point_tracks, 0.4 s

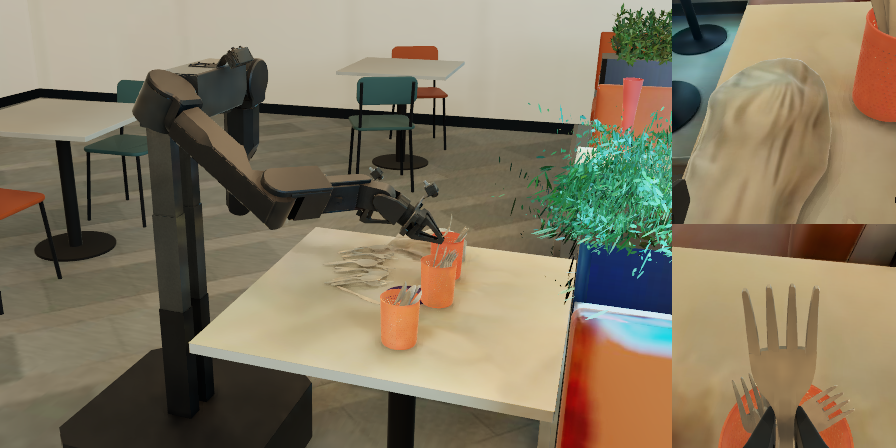R 250 36 1838, 81 59 2, -22 33 -92, 9. L 162 -29 2166, 88 45 -13, -31 35 -88, 99. Camera 833, 0 -94 -34
0: (399.1, 209.7, 1.836)
1: (439.5, 236.7, 1.852)
2: (438.5, 240.7, 1.825)
10: (355.4, 195.2, 2.182)
11: (387.4, 221.1, 2.114)
12: (397.5, 207.1, 2.219)

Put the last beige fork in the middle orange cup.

0: (395.8, 223.0, 1.851)
1: (435.4, 250.4, 1.865)
2: (434.6, 254.0, 1.844)
